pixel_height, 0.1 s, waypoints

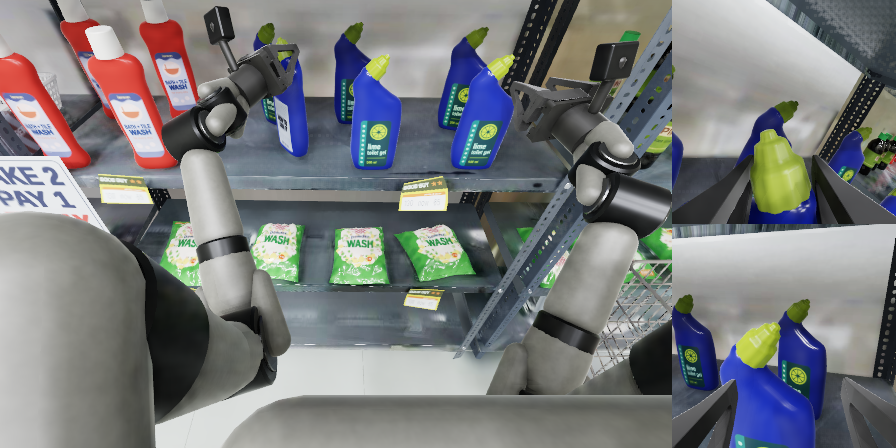R 321 225 531, -25 -14 96, 97 0 26, 65. L -86 208 624, 53 -19 82, 71 -43 -56, 36. Base. Camera 419, 0 71 70, 100 0 0

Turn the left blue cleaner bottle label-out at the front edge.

R535087194499501500501 L279057209500516501464 B500500501
